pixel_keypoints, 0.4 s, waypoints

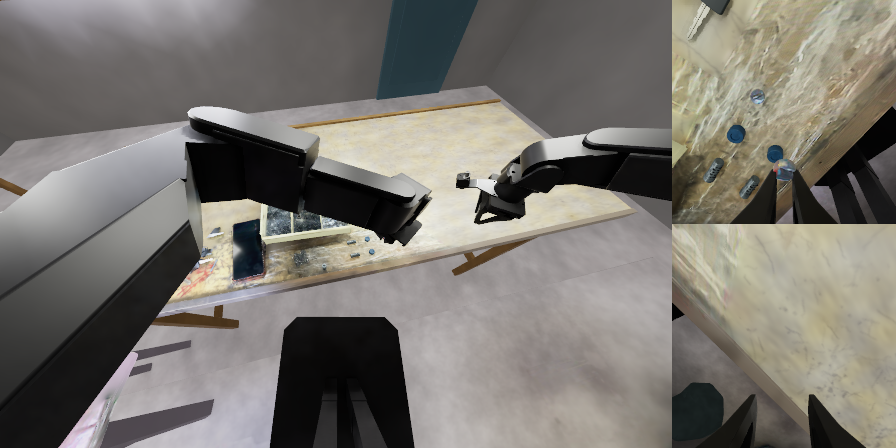R 367 -21 480, 0 51 86, 41 -79 47, 31. L 124 35 475, 1 50 87, 72 60 -35, 9. Base. Camera 497, 0 -51 -86

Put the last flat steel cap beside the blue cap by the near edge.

R683440497642501495643476502 L561489557551529548545521541 B500500500
